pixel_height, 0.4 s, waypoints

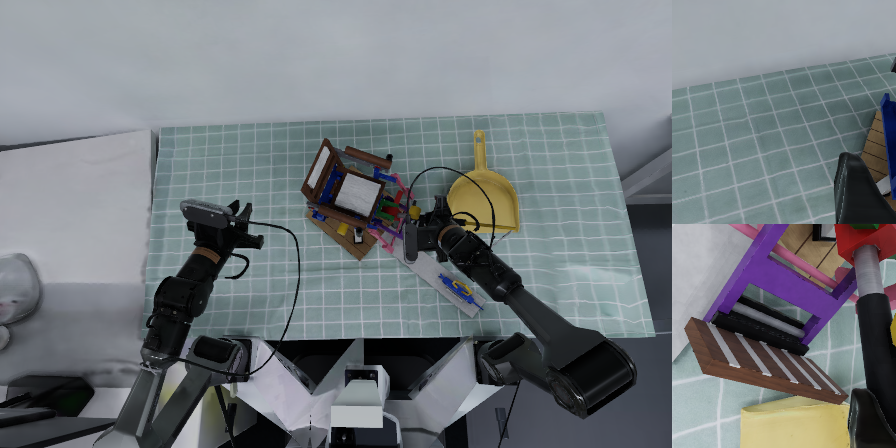R 156 915 295, -14 82 56, -7 -57 82, 15. L -234 762 276, 24 49 84, 96 0 -27, 20. Camera 1062, -6 95 30, 100 6 0

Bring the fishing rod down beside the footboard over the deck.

R428220139502500505485 L241208301500500500501
